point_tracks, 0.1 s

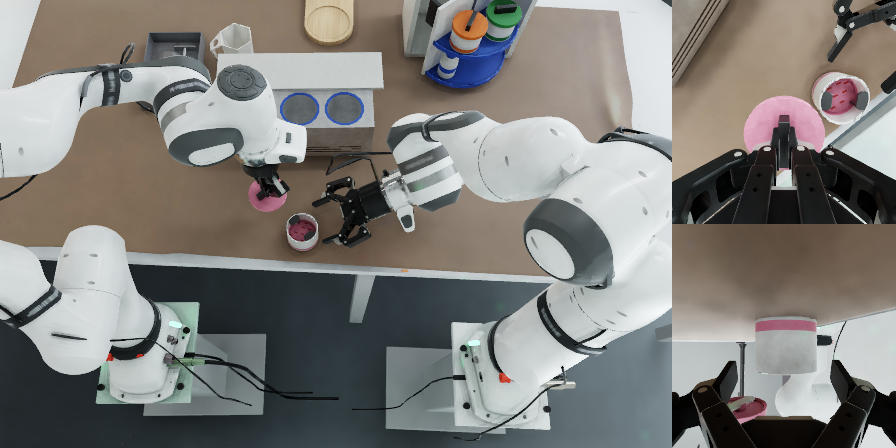R -39 -1 1125, -89 37 27, 26 90 -36, 87. L -142 -72 1058, -1 39 92, 67 69 -28, 10. Camera 1094, 1 -37 -93
0: (367.6, 203.1, 1.093)
1: (312.1, 202.1, 1.145)
2: (324.2, 246.0, 1.106)
10: (260.3, 159.6, 0.948)
11: (272.1, 194.2, 1.054)
12: (262.8, 184.3, 1.062)

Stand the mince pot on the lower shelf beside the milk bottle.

0: (358.2, 208.2, 1.106)
1: (303.9, 208.2, 1.159)
2: (316.2, 251.4, 1.120)
10: (290.4, 168.4, 0.956)
11: (292.9, 202.6, 1.061)
12: (286.6, 196.2, 1.066)
